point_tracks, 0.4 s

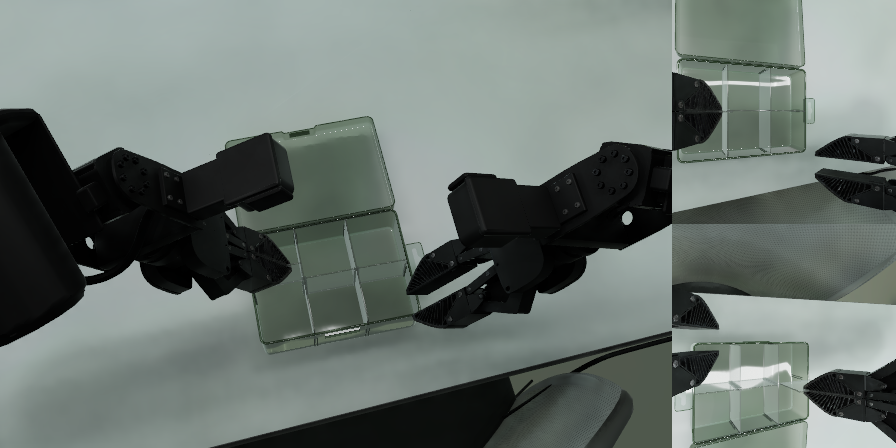R 82 65 775, -57 42 71, -21 -90 37, 21. L -58 42 789, 49 24 84, 20 90 -38, 1. Camera 845, 0 -38 -93
0: (520.3, 241.3, 0.690)
1: (431.4, 315.6, 0.767)
2: (420.5, 274.0, 0.782)
10: (192.1, 240.1, 0.688)
11: (275.6, 279.6, 0.785)
12: (271.6, 258.6, 0.793)

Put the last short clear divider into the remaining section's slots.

0: (520.1, 241.3, 0.689)
1: (431.0, 315.1, 0.767)
2: (420.3, 274.4, 0.782)
10: (196.1, 242.3, 0.695)
11: (278.1, 280.7, 0.792)
12: (274.4, 261.0, 0.800)
